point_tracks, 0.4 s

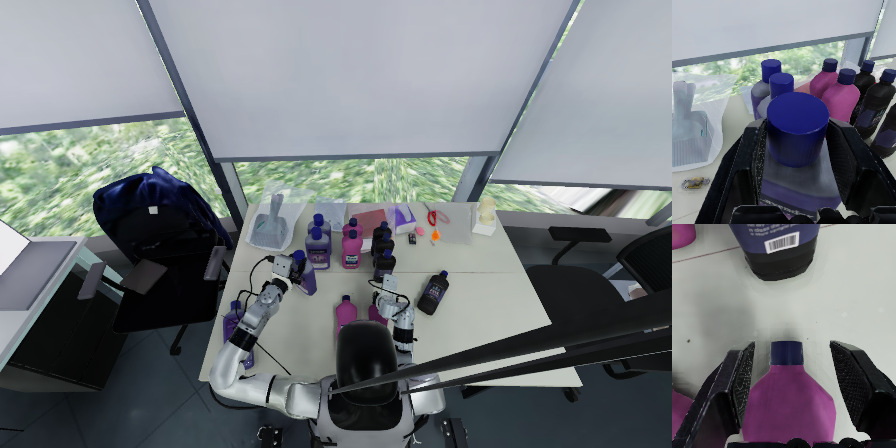R 173 261 1016, 8 3 100, 97 21 -9, 52. L -117 107 870, 38 -60 70, 92 30 -24, 38. Camera 1010, -1 -64 -76
0: (386.8, 304.2, 0.896)
1: (373.8, 293.4, 1.019)
2: (393.4, 298.0, 1.012)
10: (278.3, 287.4, 0.786)
11: (307.0, 261.3, 0.863)
12: (290.5, 255.1, 0.877)

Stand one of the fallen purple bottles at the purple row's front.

0: (386.8, 304.1, 0.896)
1: (373.6, 293.4, 1.019)
2: (393.5, 298.0, 1.012)
10: (300.3, 282.7, 0.805)
11: (308.7, 253.4, 0.898)
12: (302.6, 253.2, 0.899)
